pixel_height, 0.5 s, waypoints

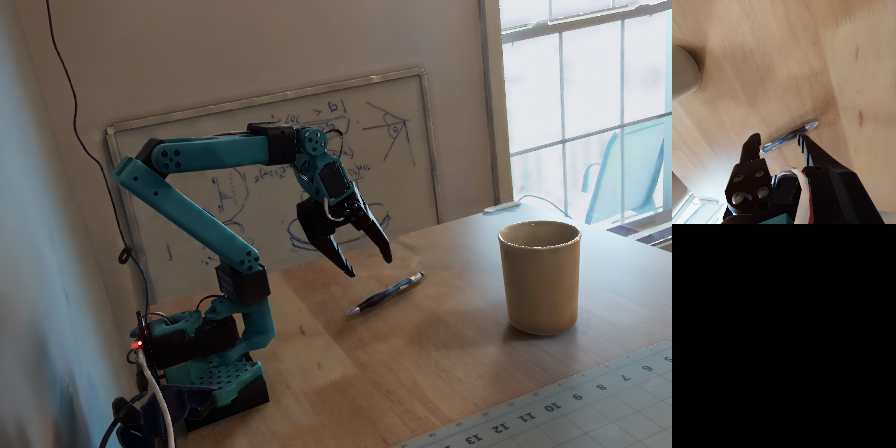R -7 244 585, 25 96 14, -97 25 0, 35. Camera 324, -5 32 95, 99 15 0

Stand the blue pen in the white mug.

R392245067502560525499
